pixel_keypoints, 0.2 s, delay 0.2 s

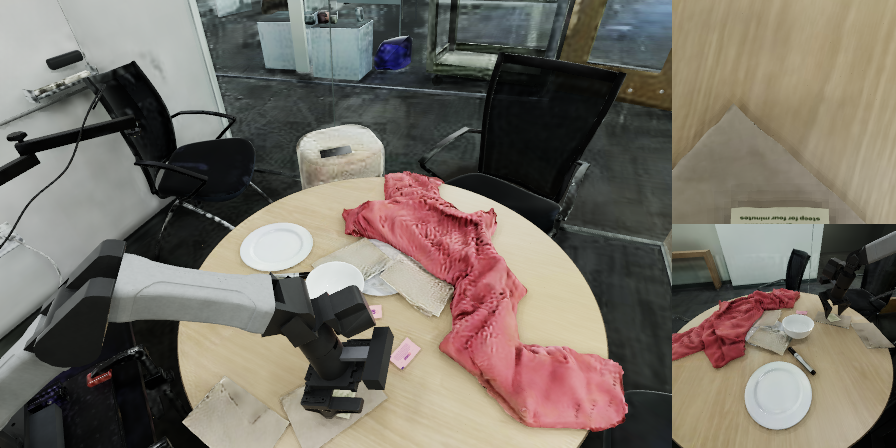R -6 301 685, 40 77 50, -26 62 -74, 70. Camera 689, -8 -77 -63

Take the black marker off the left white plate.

R451638484495663487482738483
